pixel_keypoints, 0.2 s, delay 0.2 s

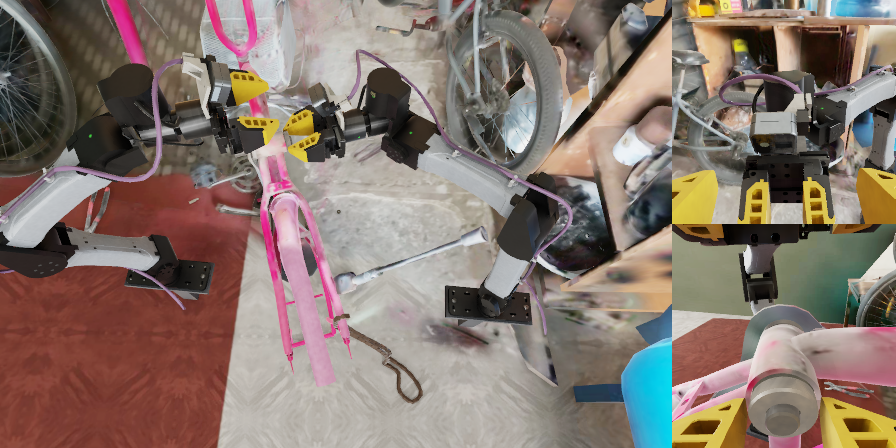R -80 -153 755, -96 25 -10, -27 -88 40, 33. L -109 -187 654, 96 -24 14, 27 89 -38, 67. Camera 1221, 2 -40 -92

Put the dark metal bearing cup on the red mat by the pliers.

R519352500458381512455366486 L354346500437354501425293498
